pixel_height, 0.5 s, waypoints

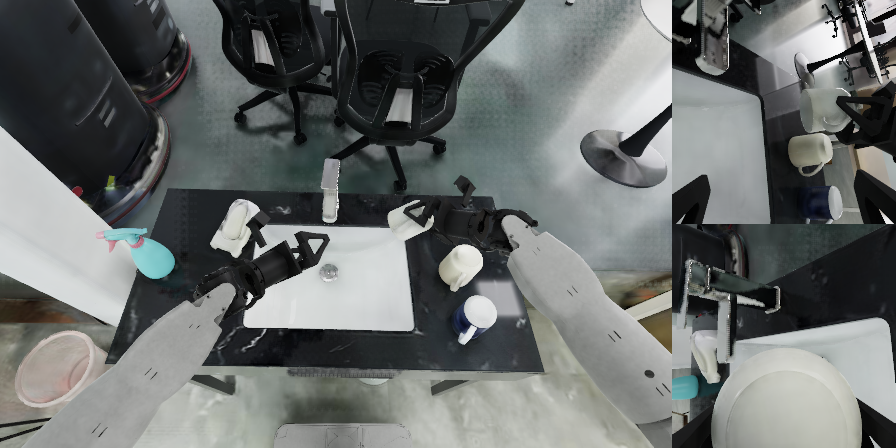R 205 644 425, -61 60 53, 69 73 -3, 74. L -35 604 325, 67 38 64, 57 -81 -12, 88. Base. Head 0 58. Camera 819, 2 85 53, 100 -2 0

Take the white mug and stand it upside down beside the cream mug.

R433216148504495460460 L300252216517499537502 B500500500
